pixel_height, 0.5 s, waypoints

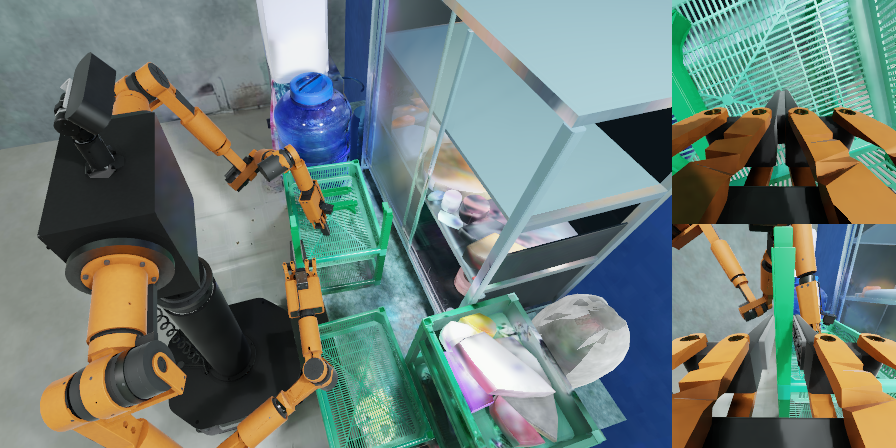R -106 851 566, -18 1 98, 98 0 18, 19. L -35 986 716, 24 97 -4, -17 0 -98, 0. Camera 1195, 0 80 60, 100 0 0

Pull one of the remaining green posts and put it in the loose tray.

R295239382501500501481 L327231214501499503501
